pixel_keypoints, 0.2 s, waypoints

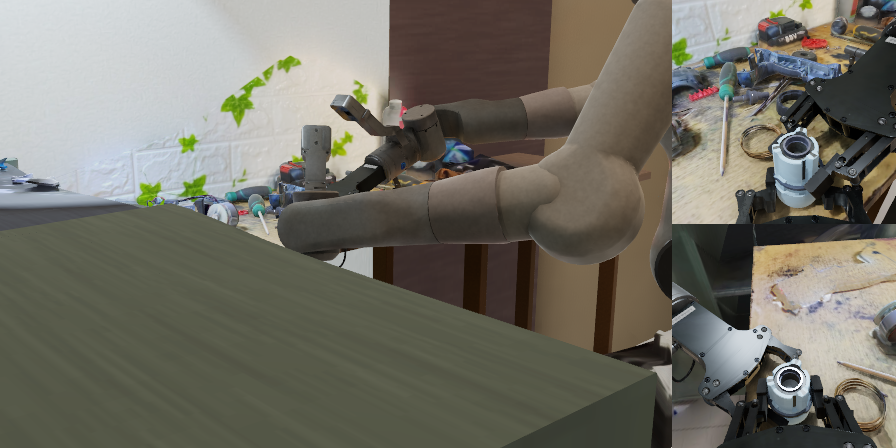R -30 -17 1326, -71 53 -47, -63 -17 76, 37. L -36 8 1321, -4 1 100, 100 -1 4, 35. Camera 326, 0 -97 -23

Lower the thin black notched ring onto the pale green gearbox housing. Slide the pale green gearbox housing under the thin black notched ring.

R533428500493490498468480503 L480507500501507501455508500
